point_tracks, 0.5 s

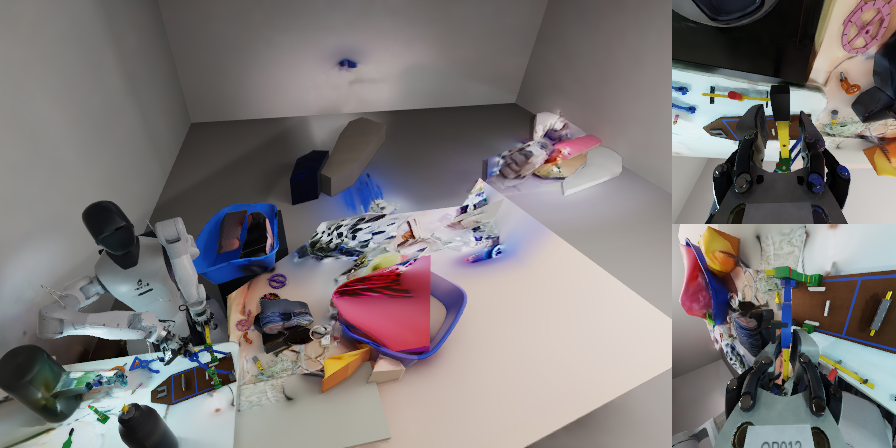R -653 581 1527, 68 62 38, -71 68 18, 11. L -662 521 1724, 3 79 62, 93 -25 28, 42. Camera 1658, 0 -78 -62
0: (168.9, 339.1, 1.481)
1: (194.2, 350.0, 1.525)
2: (189.9, 354.1, 1.530)
10: (200.3, 311.1, 1.650)
11: (213.1, 323.7, 1.733)
12: (200.6, 327.8, 1.716)

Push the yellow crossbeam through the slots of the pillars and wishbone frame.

0: (168.9, 339.2, 1.481)
1: (193.5, 350.7, 1.526)
2: (190.7, 353.4, 1.529)
10: (199.6, 306.5, 1.673)
11: (212.4, 320.0, 1.752)
12: (199.9, 324.0, 1.735)
